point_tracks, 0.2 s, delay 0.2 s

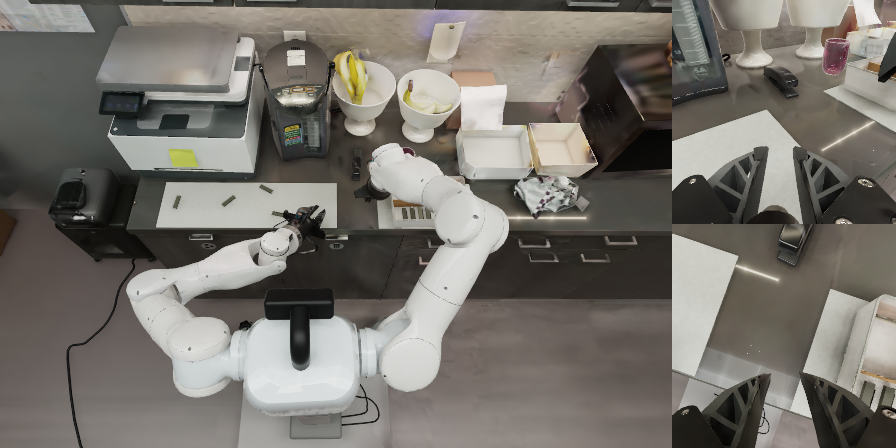R 116 -79 1268, -11 25 96, 94 -29 18, 22. L -55 -40 1276, 47 -48 74, 85 46 -24, 20. Camera 1167, 2 -48 -88
0: (380.7, 186.0, 1.153)
1: (366.5, 200.8, 1.264)
2: (378.7, 197.1, 1.272)
10: (298.4, 230.1, 1.188)
11: (324.1, 214.3, 1.271)
12: (313.5, 208.6, 1.281)

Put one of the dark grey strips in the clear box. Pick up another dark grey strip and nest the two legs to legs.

0: (364.0, 186.8, 1.157)
1: (350.2, 203.0, 1.266)
2: (361.3, 197.6, 1.277)
10: (274.4, 225.7, 1.188)
11: (302.2, 211.4, 1.273)
12: (292.0, 205.3, 1.283)
